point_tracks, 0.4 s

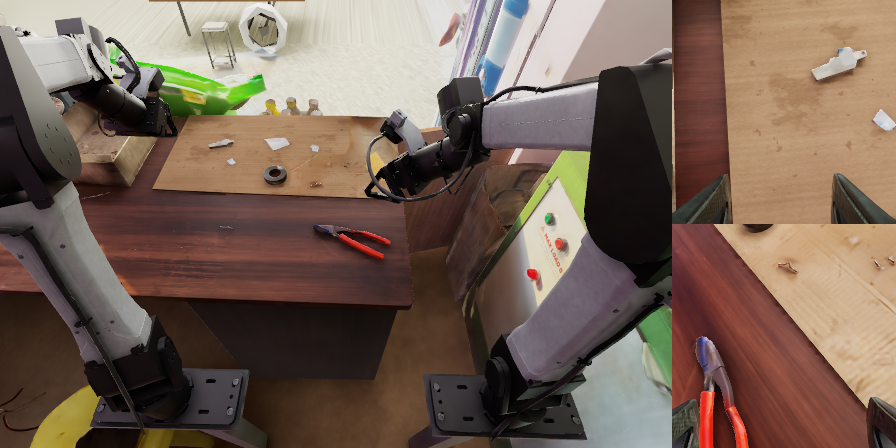R 89 -80 630, -66 21 72, 59 -45 67, 82. L -367 -195 693, 8 9 99, 99 7 -8, 51. Camera 543, -1 -62 -79
0: (438.7, 160.1, 0.544)
1: (368.9, 192.7, 0.596)
2: (395.6, 172.7, 0.665)
10: (118.7, 105.0, 0.574)
11: (176.6, 131.6, 0.690)
12: (144.4, 130.2, 0.696)

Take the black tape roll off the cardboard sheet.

0: (447.4, 156.4, 0.569)
1: (375.3, 181.2, 0.606)
2: (400.0, 172.6, 0.685)
10: (139.8, 103.8, 0.553)
11: (197.4, 132.1, 0.669)
12: (160.3, 129.6, 0.675)
